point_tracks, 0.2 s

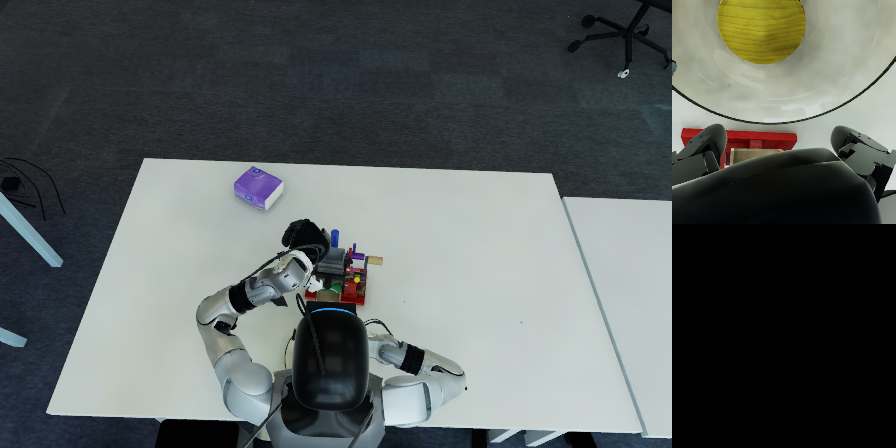R -42 259 1020, -18 6 98, -98 5 -19, 89, tips -20 29 129, -23 132 127, -50 43 60. L -83 55 939, -41 7 91, 77 -52 38, 54, tips 11 49 126, 12 113 133, 45 40 55. Camera 1053, 3 -56 -83
0: (327.1, 339.2, 0.903)
1: (340.8, 326.8, 1.030)
2: (297.1, 331.0, 1.010)
3: (-0.020, 0.029, 0.129)
4: (-0.023, 0.132, 0.127)
5: (-0.050, 0.043, 0.060)
10: (319.3, 247.2, 0.829)
11: (312.5, 239.3, 0.953)
12: (286.4, 256.9, 0.925)
13: (0.011, 0.049, 0.126)
14: (0.012, 0.113, 0.133)
15: (0.045, 0.040, 0.055)

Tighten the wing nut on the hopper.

0: (327.3, 340.8, 0.902)
1: (341.4, 329.3, 1.031)
2: (295.6, 333.9, 1.008)
3: (-0.019, 0.030, 0.129)
4: (-0.022, 0.131, 0.127)
10: (327.7, 250.2, 0.835)
11: (319.8, 239.6, 0.959)
12: (291.9, 259.5, 0.927)
13: (0.011, 0.050, 0.126)
